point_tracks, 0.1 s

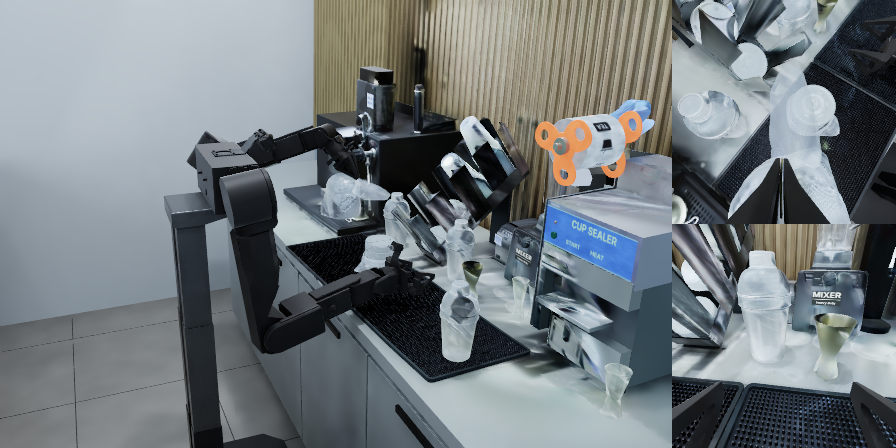R 243 135 1857, 85 -16 50, 52 28 -80, 99. L 65 -157 2089, 60 80 -3, -48 33 -81, 3. Base. Camera 840, 0 -94 -34
0: (386.2, 279.1, 1.797)
1: (407.3, 264.0, 1.905)
2: (433.3, 278.0, 1.809)
10: (333.8, 146.4, 2.093)
11: (354.3, 176.8, 2.080)
12: (357.4, 174.9, 2.099)
base: (0.000, 0.000, 0.000)

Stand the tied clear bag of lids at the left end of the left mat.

0: (392.6, 274.8, 1.836)
1: (413.4, 260.1, 1.943)
2: (438.7, 273.9, 1.847)
10: (331.7, 154.5, 2.133)
11: (351.8, 184.3, 2.123)
12: (354.5, 182.6, 2.140)
base: (0.000, 0.000, 0.002)
